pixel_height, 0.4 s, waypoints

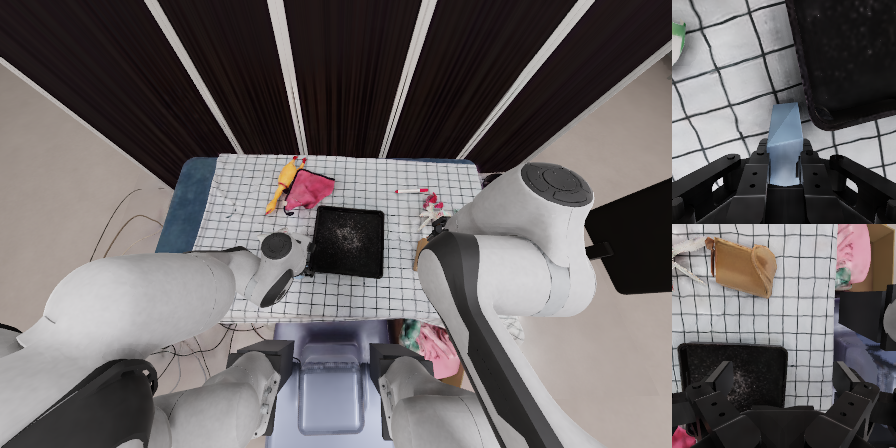R 243 529 130, 1 100 -1, -6 -1 -100, 85. L -131 805 144, 1 100 0, 94 -1 -34, 15. Camera 852, 0 92 38, 100 0 0

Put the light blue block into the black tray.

L295269107501502502491
